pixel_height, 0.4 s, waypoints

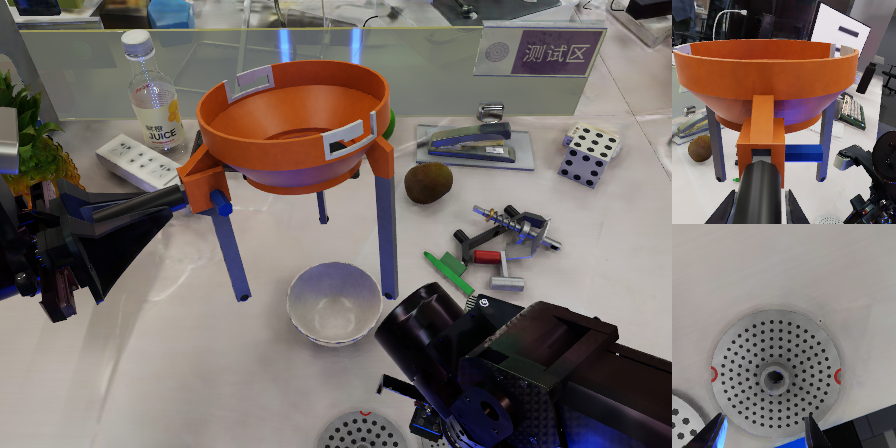R 127 532 204, 13 94 31, 92 0 -39, 37. L -142 326 294, 89 0 46, 45 -22 -86, 20. Camera 604, 0 76 65, 100 0 0

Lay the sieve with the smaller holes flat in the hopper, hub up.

R470424071500500500501 L182227256514498508480
